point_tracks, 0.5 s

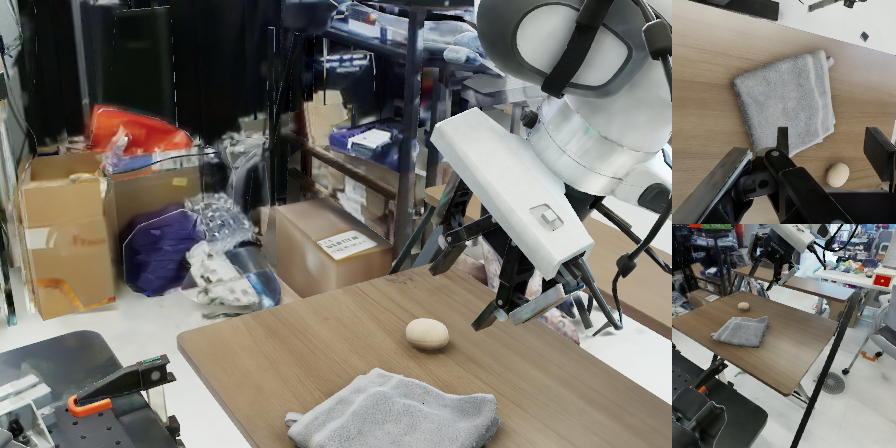R 111 61 748, -40 66 64, -54 -73 41, 58. Camera 592, 0 -92 -40
0: (538.0, 201.1, 0.672)
1: (489.8, 328.0, 0.732)
2: (435.9, 259.7, 0.764)

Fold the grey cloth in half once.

0: (598.3, 301.7, 0.710)
1: (529.7, 395.1, 0.785)
2: (480.8, 324.0, 0.801)
